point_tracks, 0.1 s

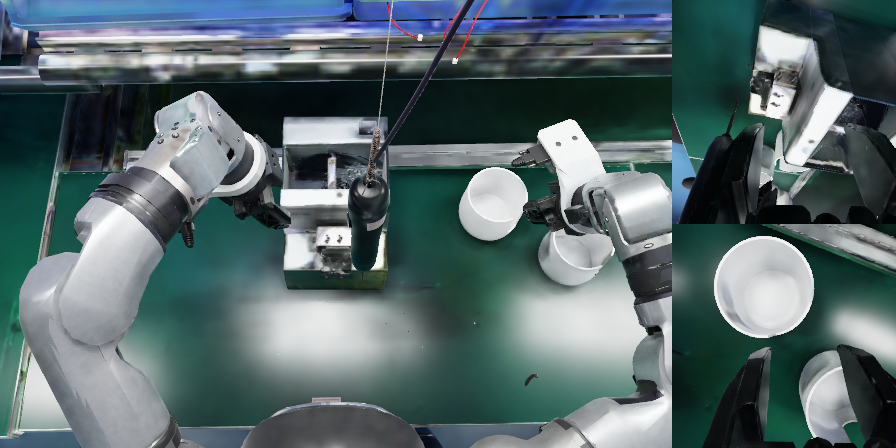R 250 -23 816, -16 -2 99, 92 -36 15, 39. L -61 -23 739, 35 32 88, -22 -89 40, 46. Camera 868, 0 -37 -93
0: (598.9, 203.1, 0.698)
1: (522.6, 213.4, 0.812)
2: (565.9, 195.7, 0.820)
10: (225.4, 158.1, 0.633)
11: (273.7, 176.4, 0.752)
12: (285.3, 229.5, 0.725)

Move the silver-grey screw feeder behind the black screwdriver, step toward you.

done
